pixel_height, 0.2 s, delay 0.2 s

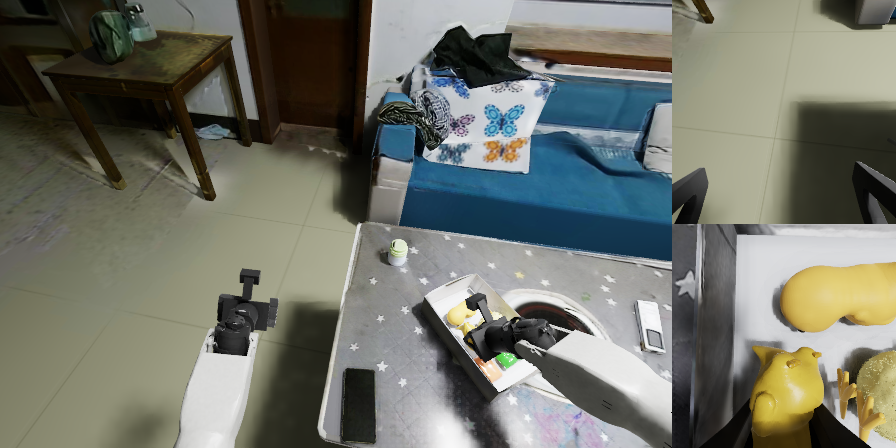R 341 799 372, -22 87 43, 89 1 45, 29. L -210 740 440, -6 64 77, 99 15 -4, 89. Base. Camera 856, 0 72 69, 100 0 0

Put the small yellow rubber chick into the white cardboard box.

R469338048501499499517 L253301116500500500501
